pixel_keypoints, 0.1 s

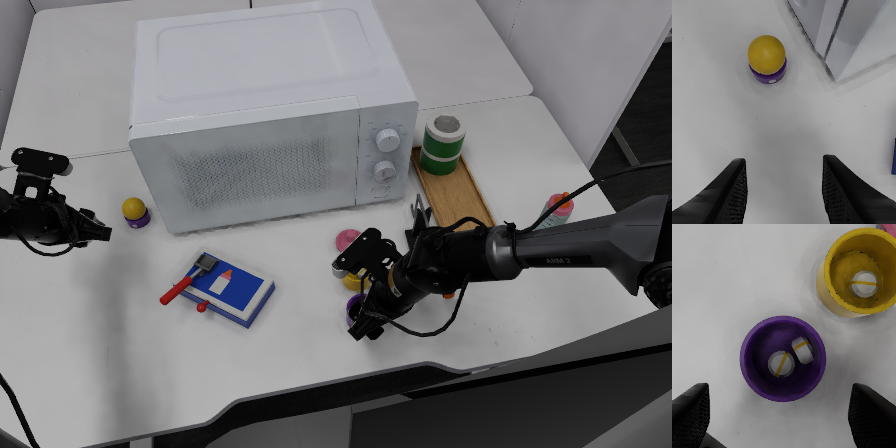R 61 126 798, -24 38 89, 67 -60 44, 74. L -388 4 802, 12 9 99, 97 20 -14, 39. Camera 796, 0 -59 -80

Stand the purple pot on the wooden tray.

R566588501517650499557588502 L191486503264504503226493503
